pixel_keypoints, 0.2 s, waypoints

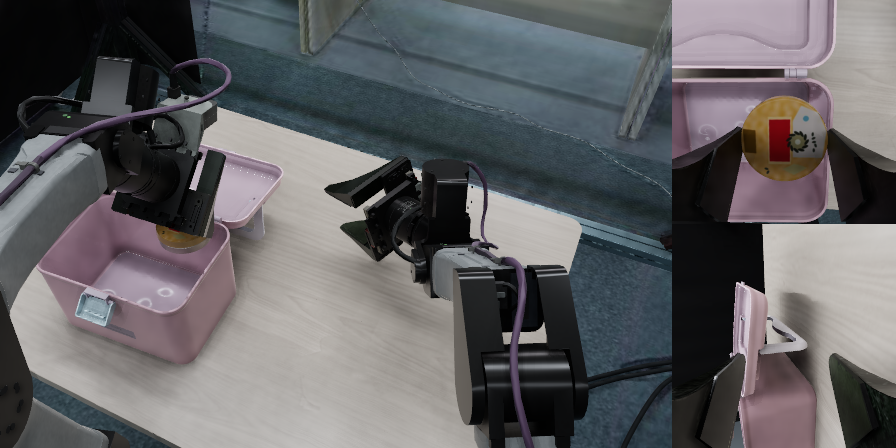R 11 -25 951, -56 -37 74, 30 74 60, 68. L -194 -6 832, 24 14 96, 93 27 -27, 69. Camera 771, 0 -68 -73

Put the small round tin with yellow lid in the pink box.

R543515510483429498497491501 L267453477355488476306457479
